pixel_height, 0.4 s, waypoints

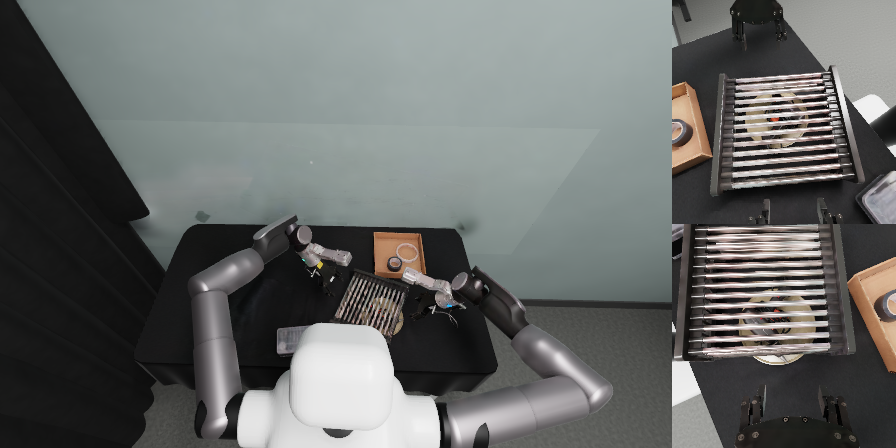R 277 1091 520, -40 89 22, 47 -1 88, 60. L 5 1098 602, 55 80 -24, -43 2 -90, 59. Camera 1234, 0 78 63, 100 -1 0

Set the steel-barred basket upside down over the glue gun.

R409311134498496498501 L336289114496499499501
